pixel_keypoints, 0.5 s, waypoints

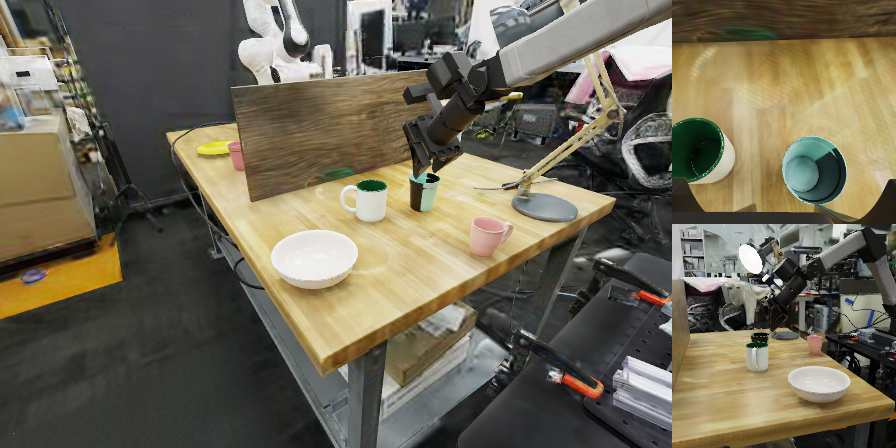R 204 -117 728, -24 29 93, 90 -30 32, 50. Camera 387, -2 -87 -50

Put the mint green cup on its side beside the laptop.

R604390572566432564587422559
